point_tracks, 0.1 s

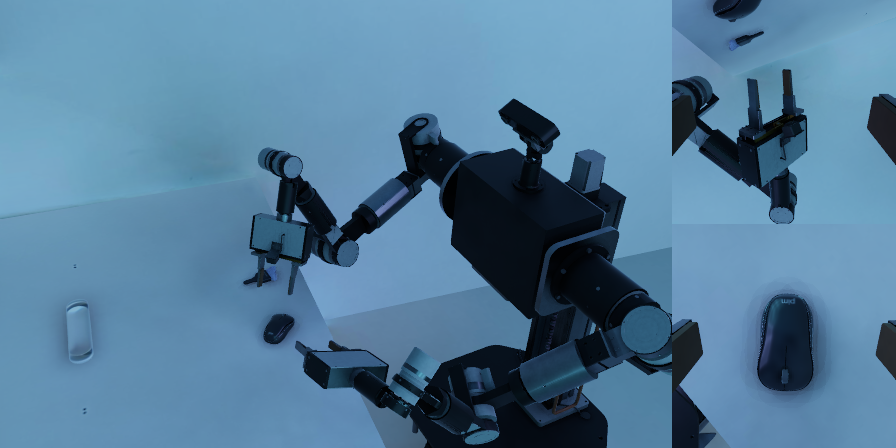R -147 149 1742, -14 97 21, -93 -20 30, 74. L -41 258 1521, -51 -22 83, -84 -7 -53, 74. Base. Camera 1255, 0 -83 -56
0: (281.6, 237.7, 1.716)
1: (293.1, 289.9, 1.727)
2: (257.8, 281.0, 1.756)
10: (345.8, 368.2, 1.420)
11: (297.0, 346.7, 1.496)
12: (335.3, 345.8, 1.545)
base: (0.000, 0.000, 0.000)

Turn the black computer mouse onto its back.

0: (281.5, 241.8, 1.720)
1: (293.2, 293.6, 1.733)
2: (258.2, 284.5, 1.762)
10: (343.2, 362.2, 1.428)
11: (294.4, 340.5, 1.501)
12: (332.5, 339.2, 1.552)
